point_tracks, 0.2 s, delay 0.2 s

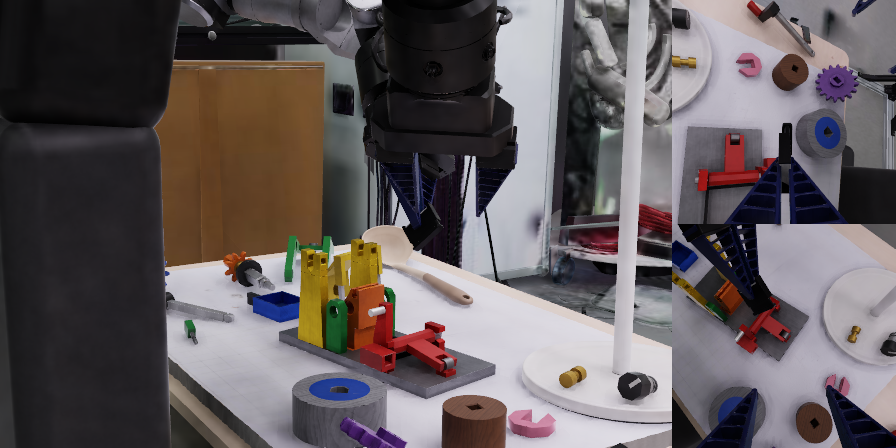R 103 -20 903, 11 64 76, 98 7 -20, 55. L 89 -4 1030, 14 83 -53, -68 -31 -67, 8. Camera 385, 0 -98 -21
0: (444.6, 108.1, 0.811)
1: (407.1, 200.3, 0.910)
2: (488.8, 205.5, 0.895)
10: (400.4, 131.4, 1.094)
11: (412.0, 216.5, 1.021)
12: (428.3, 224.8, 1.039)

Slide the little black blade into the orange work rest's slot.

0: (456.7, 112.9, 0.800)
1: (418.0, 204.4, 0.900)
2: (498.9, 219.8, 0.877)
10: (398.6, 127.9, 1.094)
11: (411.6, 219.4, 1.032)
12: (425.4, 222.9, 1.044)
